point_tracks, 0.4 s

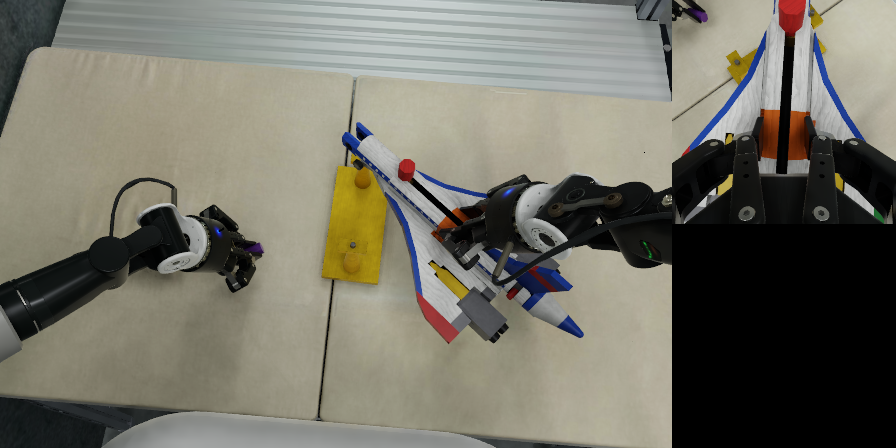R 157 2 810, -34 5 94, 68 -68 29, 38. L -133 43 979, 38 11 92, 41 87 -27, 17. Camera 962, 0 -40 -92
0: (515.3, 219.7, 0.697)
1: (444.3, 240.8, 0.801)
2: (472.3, 210.3, 0.818)
10: (206.7, 245.9, 0.868)
11: (254.9, 262.3, 0.974)
12: (246.0, 241.2, 0.984)

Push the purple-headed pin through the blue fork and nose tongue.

0: (531.1, 231.5, 0.694)
1: (464.1, 247.1, 0.801)
2: (471.6, 234.8, 0.807)
10: (211.2, 250.3, 0.865)
11: (260.2, 266.4, 0.968)
12: (259.0, 253.7, 0.973)
